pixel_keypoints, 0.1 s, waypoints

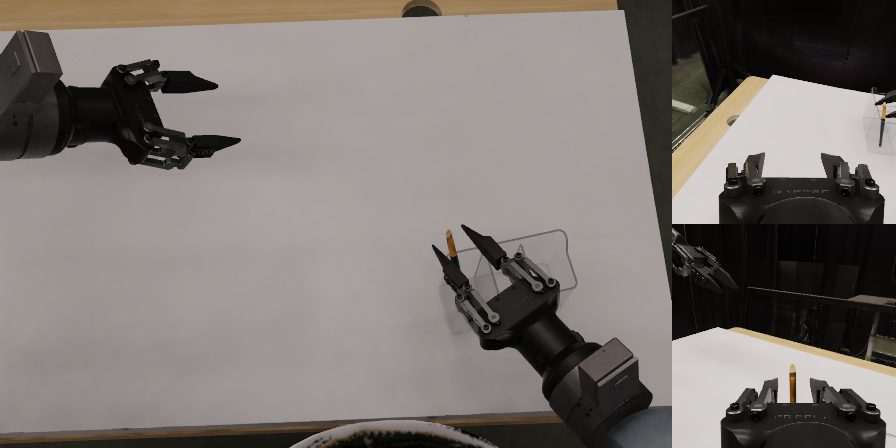R 117 20 1106, -55 -64 54, 82 -54 19, 34. L -112 -108 1081, 76 -7 65, 38 86 -34, 63. Camera 1161, 0 -38 -93

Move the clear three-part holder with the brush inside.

R693652501593553499640505500 L278339501402393500371283501
